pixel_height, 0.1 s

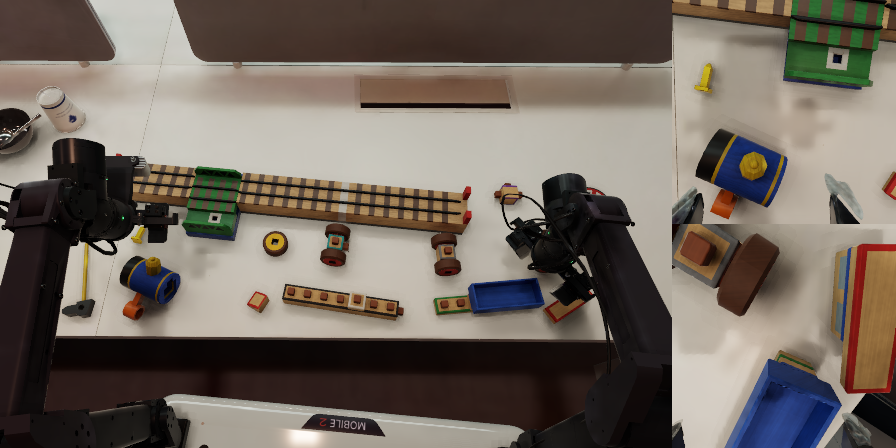R 364 778 277, 15 99 3, 51 -5 -86, 71. L -326 677 323, 0 94 34, 100 0 -1, 63. Camera 878, 0 90 44, 100 0 0

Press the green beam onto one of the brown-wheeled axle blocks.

R538278100504522495501 L141227201500500500501
